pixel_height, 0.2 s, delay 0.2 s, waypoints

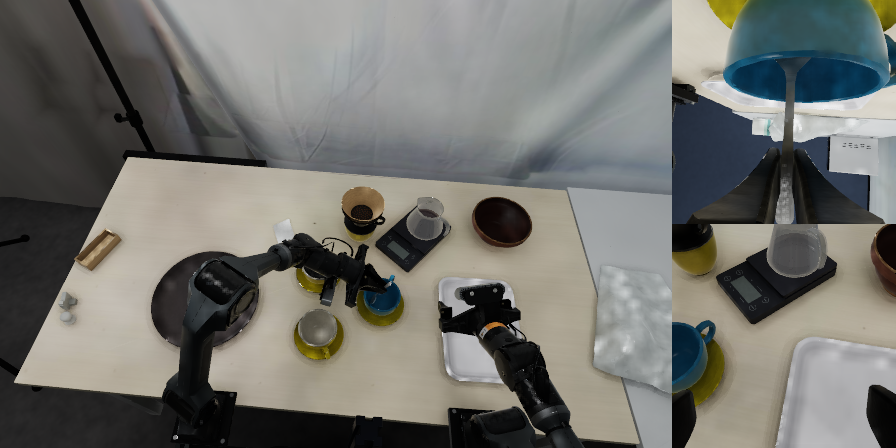R 293 828 349, -11 67 73, 99 0 15, 99. L 122 903 424, 84 50 -22, 23 5 97, 7. Camera 1023, 1 83 56, 100 -2 0

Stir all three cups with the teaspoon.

R465304195499500500501 L394293125502500499493
